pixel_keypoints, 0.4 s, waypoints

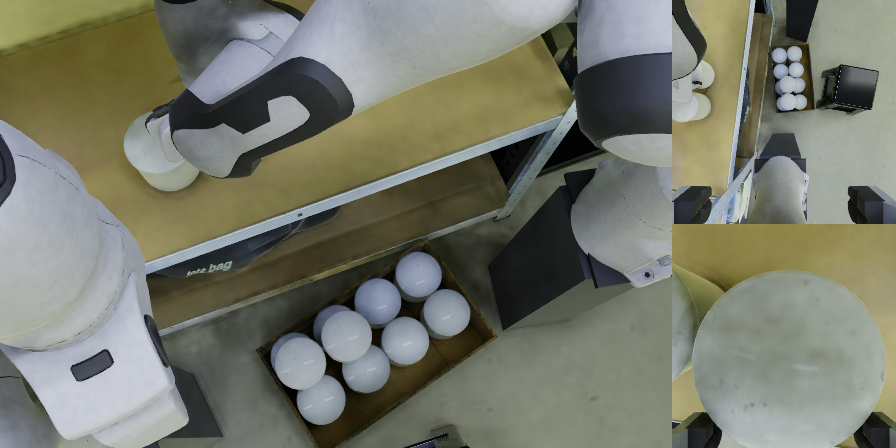R -124 -117 896, 5 41 91, 86 -47 16, 75. L -158 65 507, -2 28 96, 47 85 -24, 78. Camera 1409, 0 -30 -95

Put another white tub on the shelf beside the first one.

R386294508378395509431353506 L232580500317720499264541501
